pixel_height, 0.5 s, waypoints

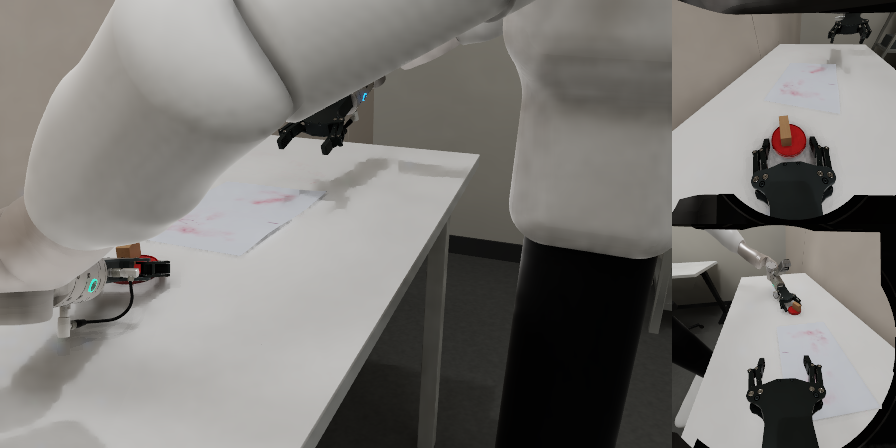R -50 236 996, -43 38 -82, -89 1 46, 72. L -255 326 725, 4 38 93, 100 0 -4, 72. Camera 343, 0 35 94, 100 0 0

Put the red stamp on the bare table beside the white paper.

R304144107500500500501 L128252032501495500470
